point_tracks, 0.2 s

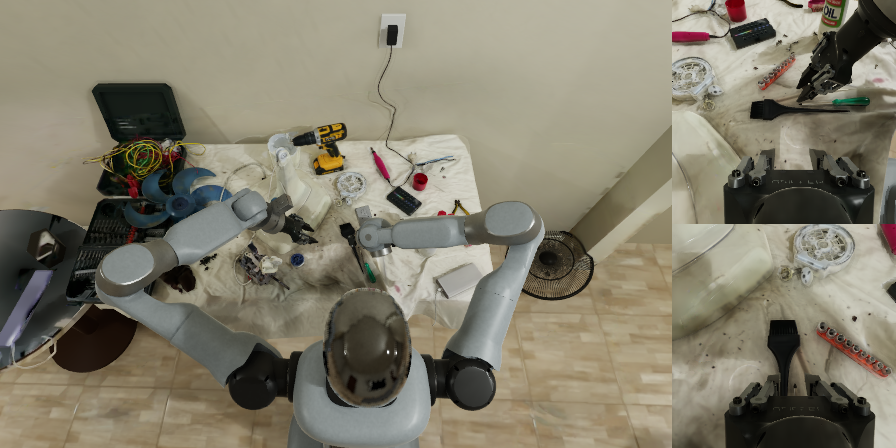R 71 52 1384, -12 7 99, 96 -26 13, 29. L -70 38 1308, 56 26 79, 32 81 -49, 42. Camera 1273, -2 -51 -86
0: (363.2, 237.9, 1.265)
1: (349.9, 241.2, 1.381)
2: (363.5, 237.5, 1.388)
10: (290.1, 226.4, 1.214)
11: (317.1, 243.9, 1.293)
12: (311.5, 228.0, 1.324)

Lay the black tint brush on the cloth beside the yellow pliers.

0: (361.6, 240.2, 1.266)
1: (348.5, 243.2, 1.381)
2: (361.9, 239.5, 1.388)
10: (290.2, 226.4, 1.214)
11: (317.1, 243.9, 1.293)
12: (311.5, 228.1, 1.324)
